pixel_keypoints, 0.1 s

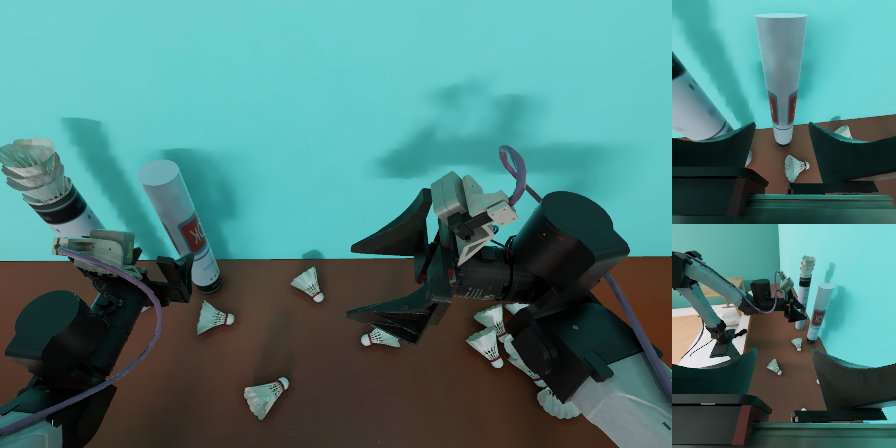R 27 61 395, -99 -10 3, 10 -75 65, 87. L -286 51 563, 9 -76 65, 99 10 -2, 86. Camera 703, 4 -64 -77

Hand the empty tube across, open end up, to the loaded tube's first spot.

R628596500521646496526523503 L302621539367530534303520534
